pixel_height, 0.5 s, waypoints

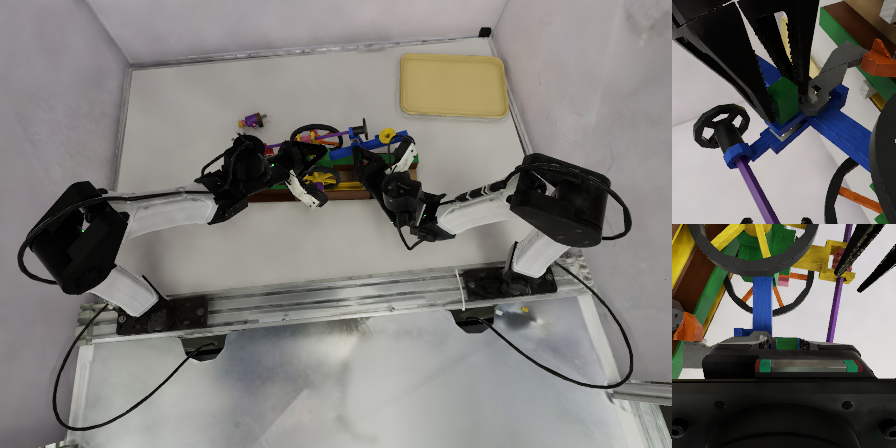R 43 729 444, -46 18 87, -37 -93 -1, 29. L -45 699 431, 81 28 52, -36 93 6, 20. Camera 885, -1 93 36, 100 2 0

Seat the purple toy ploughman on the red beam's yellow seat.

R367168153498501498499 L320153186500500500499
